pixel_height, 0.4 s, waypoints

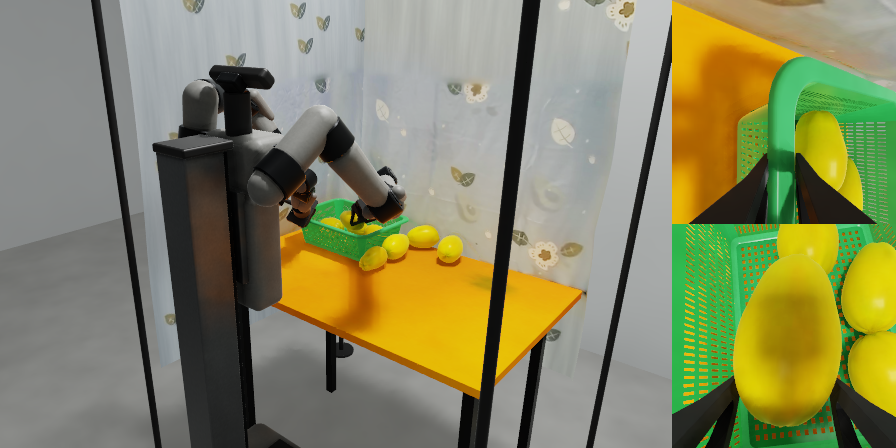R 77 606 1683, -46 75 48, 77 7 63, 56. L -107 616 1736, 3 62 79, 48 -70 53, 16. Camera 720, 0 34 94, 100 0 0

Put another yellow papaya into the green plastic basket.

R350229083500479496495 L305219104500500500494
